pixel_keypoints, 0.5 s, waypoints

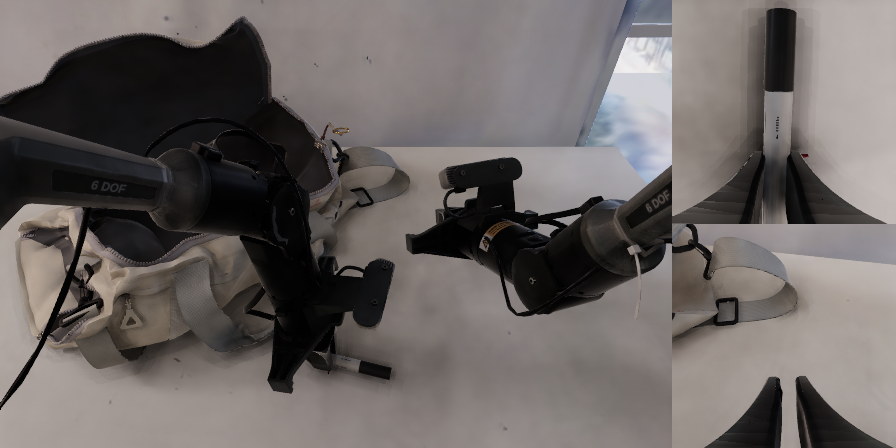R 149 -10 617, -22 -25 94, 97 -18 18, 8. L -14 150 529, 22 76 62, -28 65 -70, 12. Camera 471, -1 -76 -65

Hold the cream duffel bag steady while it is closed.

R660527500603492501618487499 L430520352483635405479611392
